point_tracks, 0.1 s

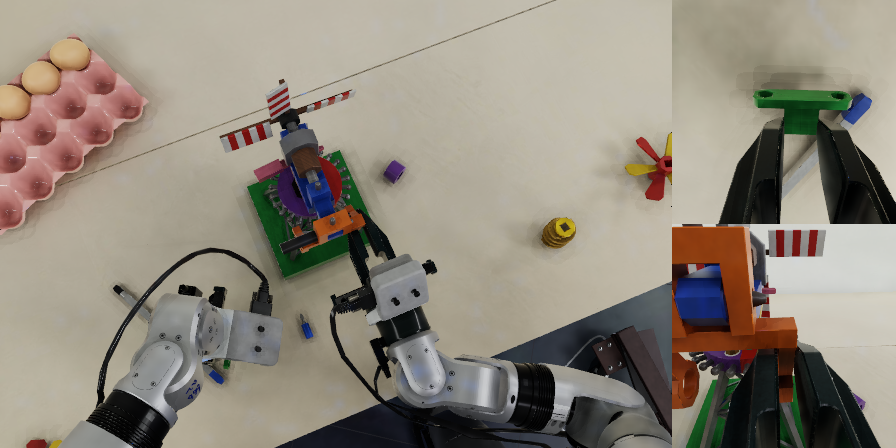R 22 -2 724, -39 -89 22, 92 -37 11, 8. L -137 138 797, 7 30 95, -13 95 -29, 17. Camera 829, 0 -28 -96
0: (404.7, 329.1, 0.698)
1: (344.7, 226.7, 0.723)
2: (369.4, 216.6, 0.726)
10: (187.0, 328.5, 0.683)
11: (212.6, 361.1, 0.792)
12: (218.3, 328.6, 0.802)

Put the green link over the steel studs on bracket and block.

0: (404.6, 329.2, 0.698)
1: (348.0, 225.4, 0.723)
2: (365.7, 218.2, 0.725)
10: (187.6, 328.4, 0.650)
11: (214.3, 340.6, 0.766)
12: (218.1, 322.5, 0.770)
